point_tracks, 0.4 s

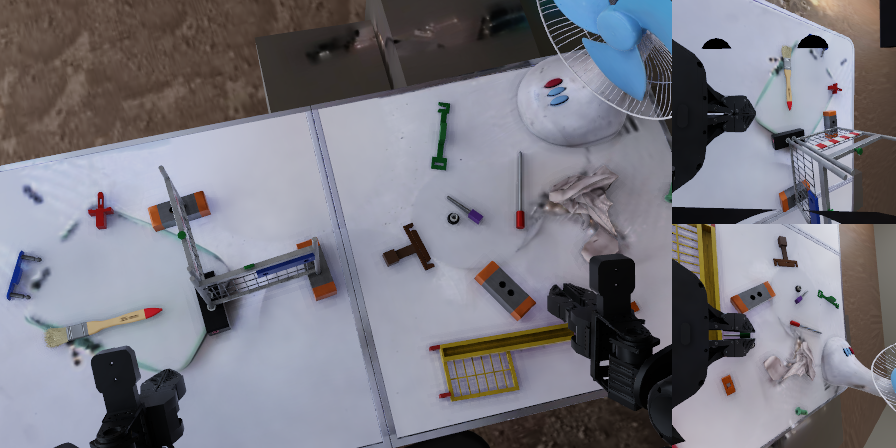R 359 112 1112, -7 -24 97, 99 -10 5, 12. L -250 232 1042, -6 -13 99, 98 -18 4, 0. Camera 1112, 0 -34 -94
0: (595.6, 323.3, 0.995)
1: (553.3, 295.7, 1.111)
2: (572.9, 293.6, 1.112)
10: (151.6, 412.4, 0.923)
11: (174.3, 379.2, 1.043)
12: (160.9, 381.7, 1.042)

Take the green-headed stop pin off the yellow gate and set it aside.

0: (595.6, 319.4, 0.995)
1: (557.0, 291.8, 1.111)
2: (569.4, 290.4, 1.112)
10: (151.5, 412.2, 0.923)
11: (174.2, 379.1, 1.043)
12: (160.8, 381.6, 1.042)
